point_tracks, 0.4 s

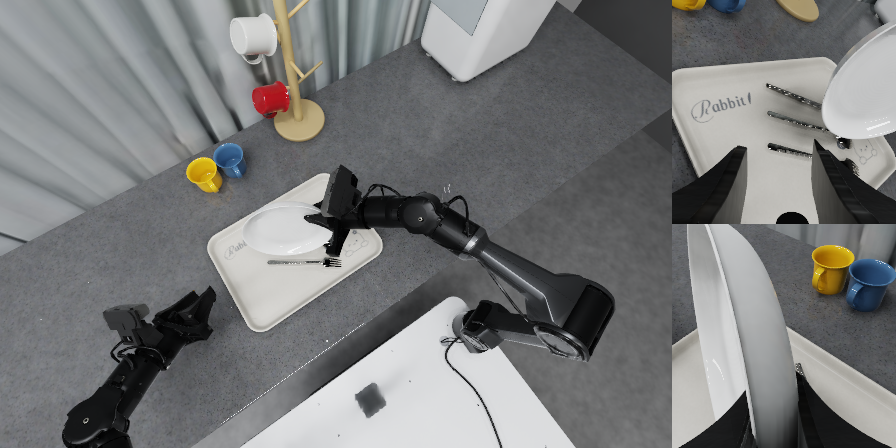R -48 -19 620, -85 0 53, 23 -90 37, 13. L -253 138 577, 30 -60 74, 87 -16 -47, 38. Camera 760, 0 -36 -93
0: (366.3, 213.3, 0.557)
1: (309.8, 221.8, 0.614)
2: (314.1, 206.9, 0.626)
10: (151.9, 357.8, 0.488)
11: (210.1, 297.8, 0.564)
12: (189.7, 299.1, 0.591)

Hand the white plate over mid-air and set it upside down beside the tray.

0: (387.4, 209.2, 0.568)
1: (334.6, 198.9, 0.636)
2: (337.9, 189.7, 0.636)
10: (151.7, 358.3, 0.488)
11: (210.1, 298.2, 0.563)
12: (189.7, 299.5, 0.591)
